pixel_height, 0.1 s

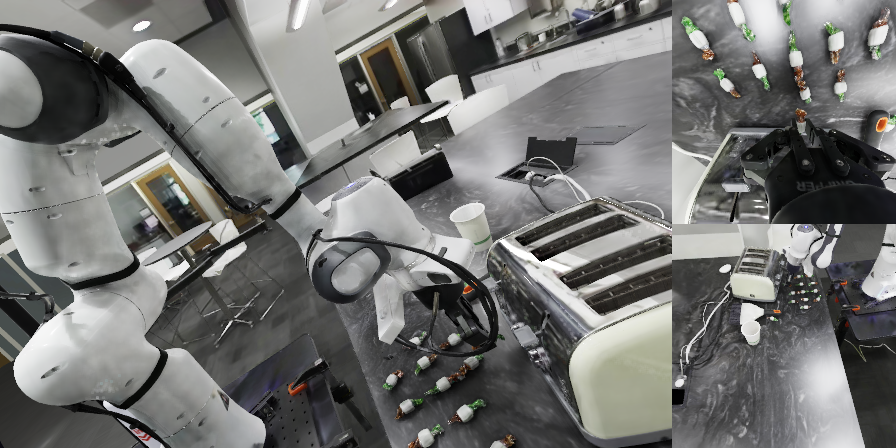R 41 447 442, 21 98 -2, 5 1 100, 21. Camera 512, -17 31 93, 88 47 0

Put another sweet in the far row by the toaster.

R483354063501495498480
